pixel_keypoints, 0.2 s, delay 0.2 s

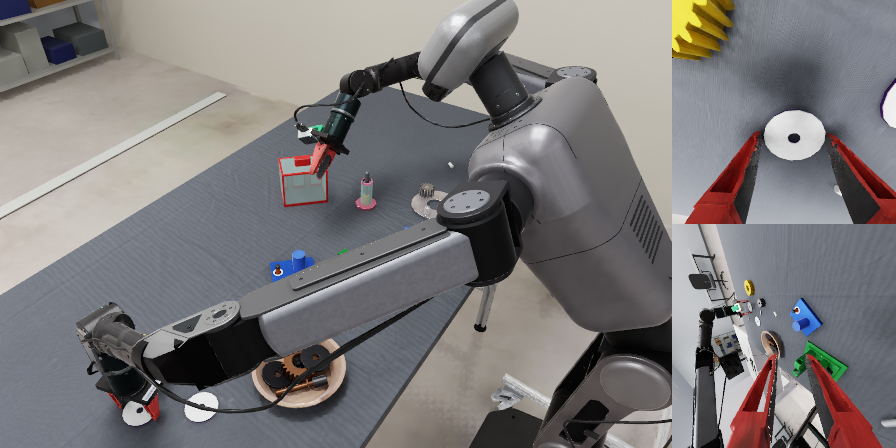R -41 -126 1267, -41 91 -7, 45 26 85, 32. L -369 345 999, 1 77 63, 94 21 -26, 62. Camera 906, 0 -78 -63

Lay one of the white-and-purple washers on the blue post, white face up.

R503353500477414498489427502 L288718501315780506296770495
